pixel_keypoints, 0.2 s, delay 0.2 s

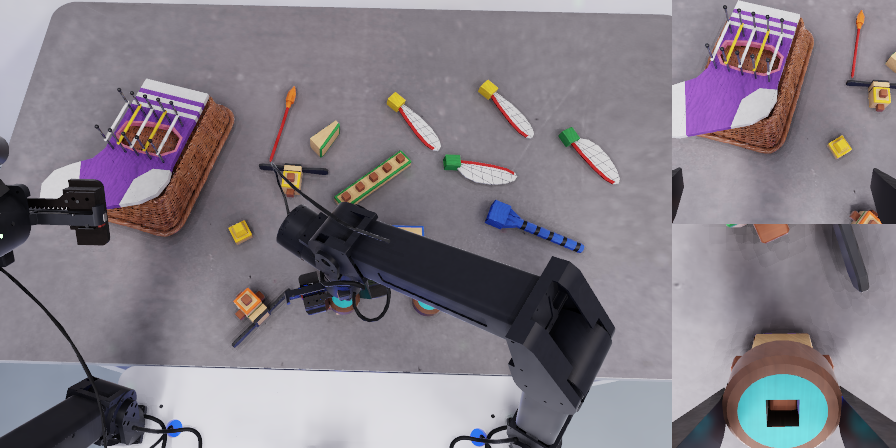R 13 116 792, 1 41 91, 97 -23 9, 51. L -288 -30 512, 3 -31 95, 100 3 -2, 88. Camera 824, 0 -39 -92

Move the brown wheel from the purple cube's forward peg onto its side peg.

R508568478490612482526598480 L142514500273459500170454500
